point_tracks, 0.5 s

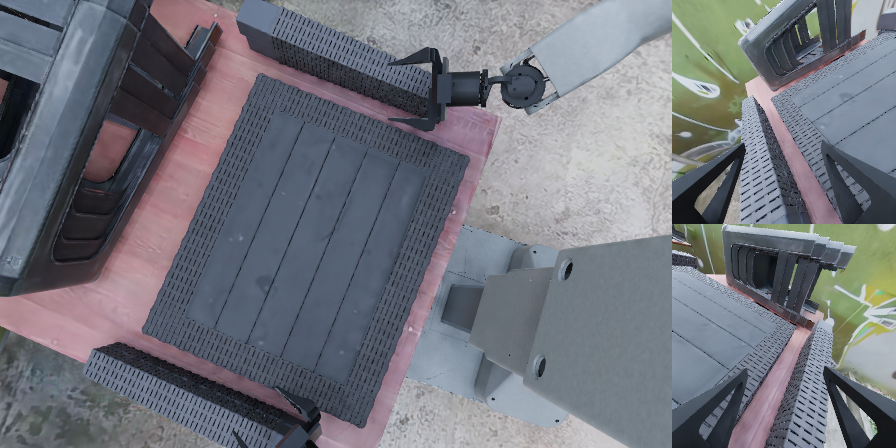R 104 -233 830, -96 -4 28, -3 -97 -24, 90. L -123 308 763, -73 -55 41, 68 -60 41, 90. Camera 967, -1 -11 -99
0: (465.4, 89.1, 0.796)
1: (395.0, 123.6, 0.843)
2: (394.9, 59.2, 0.816)
10: (312.7, 470.0, 0.714)
11: (284.7, 388.4, 0.785)
12: (233.9, 440.7, 0.740)

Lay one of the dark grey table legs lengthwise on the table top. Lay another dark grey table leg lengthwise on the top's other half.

0: (430.8, 60.7, 0.779)
1: (359.4, 89.5, 0.834)
2: (371.5, 28.1, 0.832)
10: (259.5, 465.7, 0.693)
11: (229.7, 387.8, 0.770)
12: (188.0, 449.3, 0.744)
